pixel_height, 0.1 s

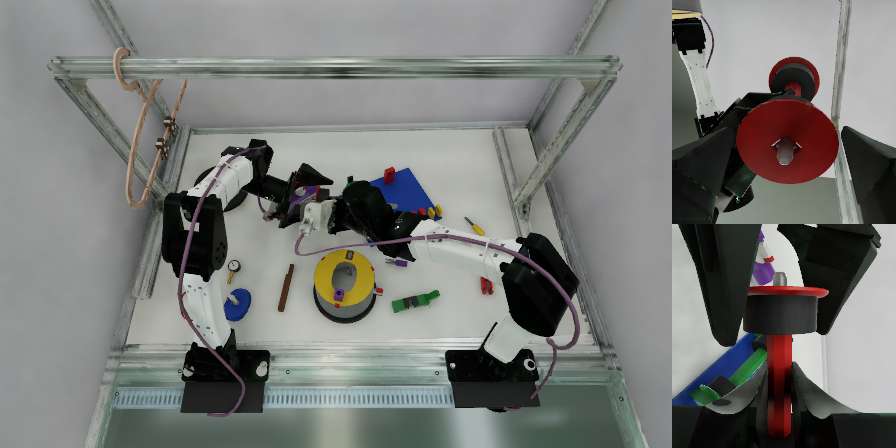R -20 772 515, -58 48 65, 10 -76 65, 18. L -60 771 523, 89 43 -16, 18 -2 98, 89. Camera 969, -3 86 51, 100 4 0

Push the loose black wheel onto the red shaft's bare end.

R340202197500500500486 L315196215498501502501
